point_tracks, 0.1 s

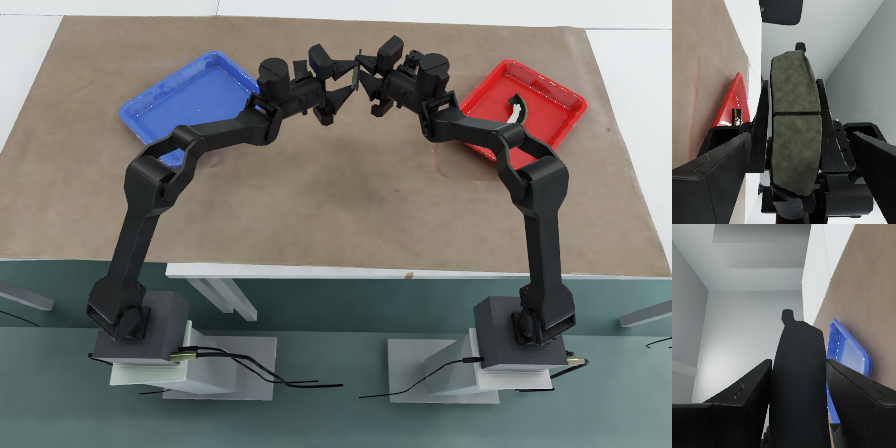R 54 -357 883, -77 -57 28, 1 44 90, 30. L 34 -324 866, 88 -43 20, 0 -43 -90, 64. Camera 835, 1 -43 -90
0: (403.6, 90.6, 0.849)
1: (360.5, 56.1, 0.861)
2: (359.4, 74.1, 0.906)
10: (302.8, 97.0, 0.841)
11: (352.1, 61.6, 0.827)
12: (350.8, 90.9, 0.904)

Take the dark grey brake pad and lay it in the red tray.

0: (403.8, 90.0, 0.847)
1: (360.4, 59.0, 0.867)
2: (359.7, 69.6, 0.894)
10: (302.6, 97.5, 0.842)
11: (352.0, 62.3, 0.829)
12: (350.6, 91.5, 0.905)
